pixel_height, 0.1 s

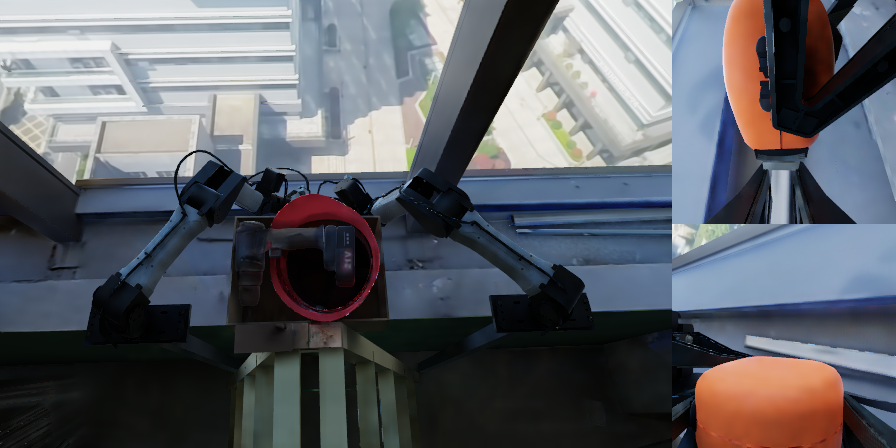R -12 1175 551, -54 77 34, 82 57 3, 75. L -67 1208 557, 80 59 1, 2 -2 -100, 17. Camera 1351, 1 92 40, 100 -1 0

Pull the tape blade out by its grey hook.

R338216167500502498495 L305217147501500501485
